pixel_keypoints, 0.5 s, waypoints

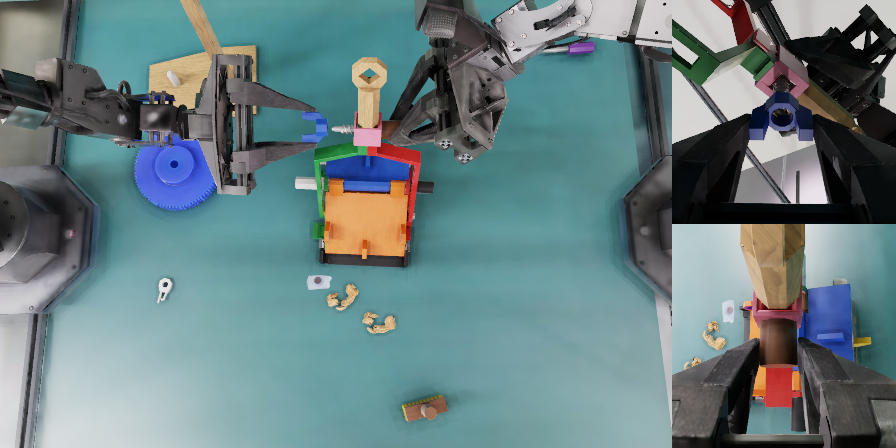R 69 -106 635, -68 36 64, 5 -85 53, 20. L -33 -108 644, 100 3 -5, 1 -96 -27, 32. Camera 792, -5 -22 -97

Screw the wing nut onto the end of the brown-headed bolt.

R655269500563367508563346492 L371354497477343502477370489
